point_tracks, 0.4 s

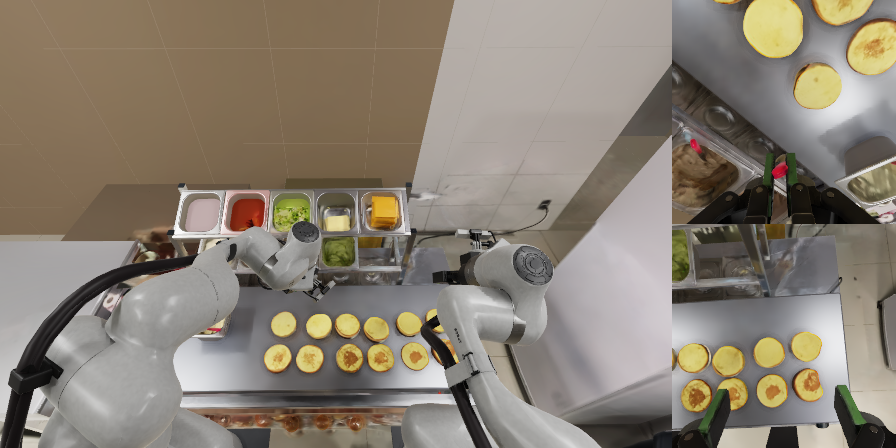R 327 155 848, -2 25 97, 100 2 1, 90. L -132 207 1024, -17 55 82, -62 58 -53, 14. Camera 1116, 0 -69 -72
0: (474.2, 276.3, 0.732)
1: (434.7, 279.7, 0.847)
2: (474.4, 280.4, 0.848)
10: (299.0, 270.5, 0.926)
11: (292.8, 289.5, 1.015)
12: (299.8, 282.5, 1.033)

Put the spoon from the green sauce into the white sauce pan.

10: (277.4, 269.9, 0.927)
11: (275.5, 289.6, 1.016)
12: (279.2, 285.0, 1.027)
